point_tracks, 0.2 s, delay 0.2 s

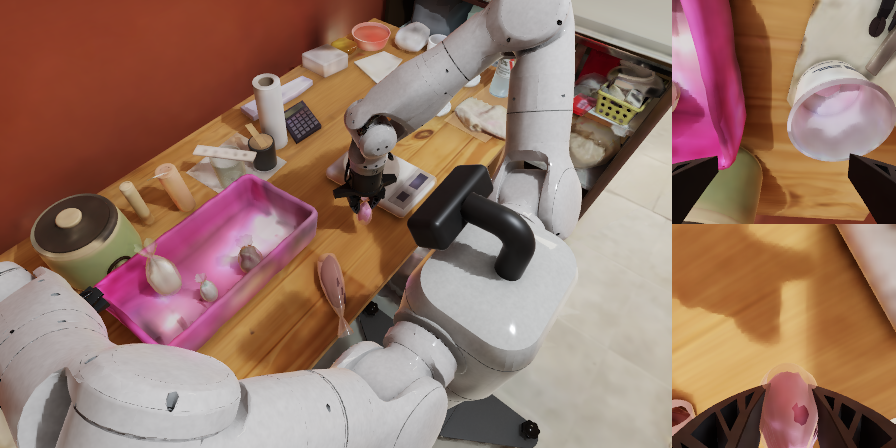R 69 -31 974, 0 59 81, 94 -27 19, 23. L -453 186 684, -34 34 88, -58 66 -48, 89. Camera 868, 0 -59 -81
0: (367.4, 177.4, 0.877)
1: (356.2, 213.4, 0.970)
2: (372.7, 208.7, 0.978)
10: (49.9, 325.0, 0.578)
11: (40.1, 359.2, 0.658)
12: (97.8, 308.7, 0.710)

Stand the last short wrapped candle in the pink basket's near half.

0: (368.0, 169.2, 0.856)
1: (358.4, 206.4, 0.950)
2: (371.1, 202.9, 0.956)
10: (49.9, 324.9, 0.578)
11: (40.0, 359.2, 0.657)
12: (97.9, 308.7, 0.710)
